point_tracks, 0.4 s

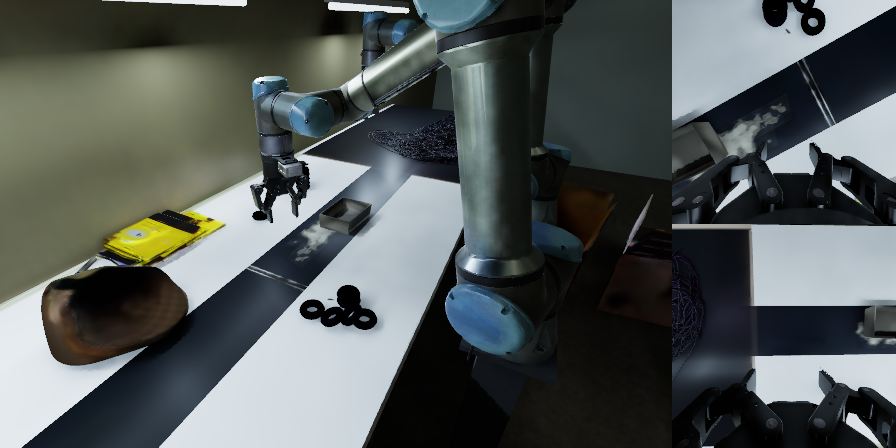R 123 -382 1275, -1 87 50, -48 44 -76, 88. L -135 -21 900, 0 87 50, -84 27 -47, 64. Camera 536, 0 -87 -50
0: (372.3, 81.2, 1.215)
1: (376.3, 114.0, 1.316)
2: (364.1, 120.2, 1.234)
10: (278.8, 170.9, 0.841)
11: (267.2, 220.1, 0.881)
12: (297.4, 211.5, 0.920)

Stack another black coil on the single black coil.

0: (372.3, 81.2, 1.215)
1: (376.4, 113.9, 1.316)
2: (364.1, 120.2, 1.234)
10: (320.5, 203.1, 0.729)
11: (303.7, 256.3, 0.773)
12: (338.8, 247.1, 0.804)
